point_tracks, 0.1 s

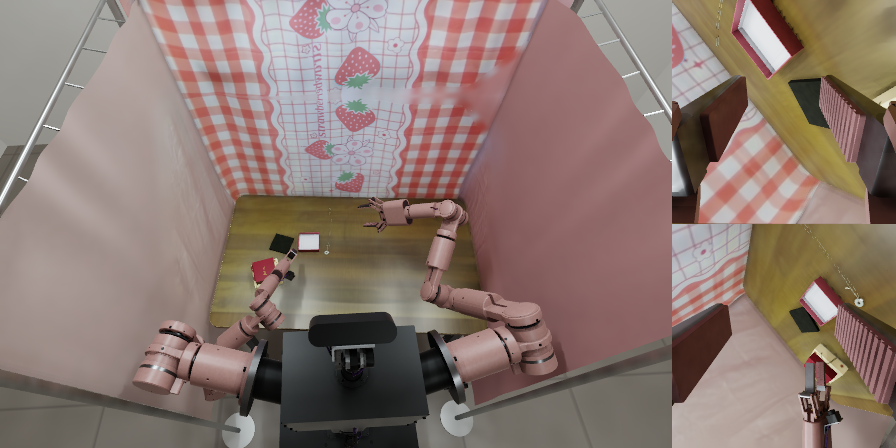R 100 -30 1340, -73 5 69, 30 92 26, 64. L -175 123 1389, 17 -33 93, -60 71 37, 47. Camera 1330, -1 -53 -85
0: (390.5, 213.7, 1.258)
1: (360.1, 205.1, 1.329)
2: (366.6, 226.3, 1.351)
10: (279.9, 270.5, 1.277)
11: (285.1, 262.3, 1.401)
12: (294.8, 250.4, 1.377)

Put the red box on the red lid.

0: (389.9, 214.0, 1.258)
1: (359.5, 205.2, 1.329)
2: (366.1, 226.7, 1.351)
10: (292.7, 254.5, 1.296)
11: (294.9, 249.9, 1.420)
12: (309.3, 242.1, 1.403)
